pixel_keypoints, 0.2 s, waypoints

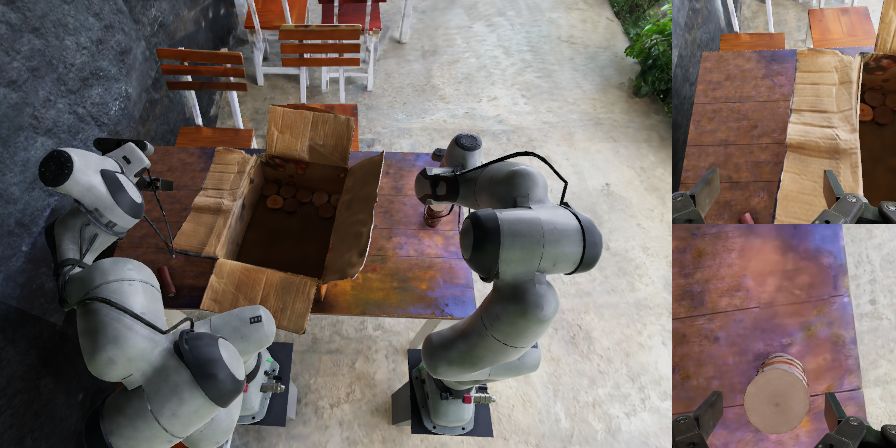R 346 -82 1319, 4 37 93, 98 14 -10, 85. L -481 -99 1031, 3 -1 100, 100 6 -3, 87. Camera 1242, 0 -49 -87

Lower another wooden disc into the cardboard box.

R610444507584464506619472507 L293437500341446500298443500
